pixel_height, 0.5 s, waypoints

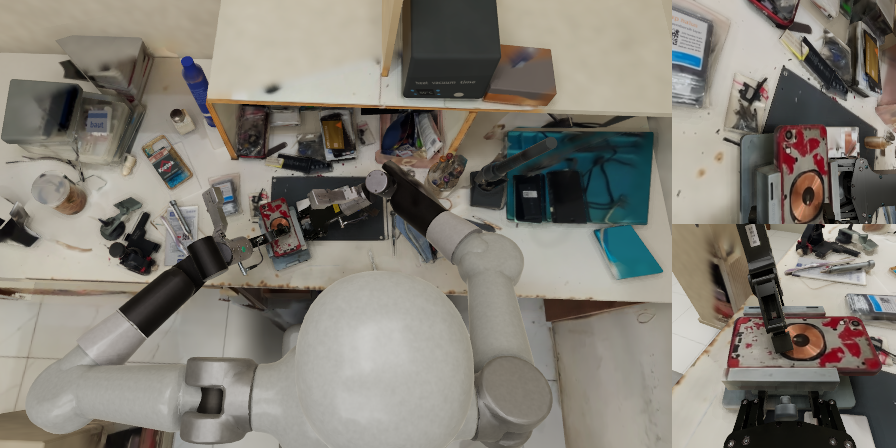R -87 1124 351, -82 50 -28, -33 -1 94, 45. L -156 1101 319, 44 79 43, 77 -58 28, 69. Camera 1168, 0 95 31, 100 0 0

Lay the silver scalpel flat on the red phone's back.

R325225062510528495501 L253238113505507505499
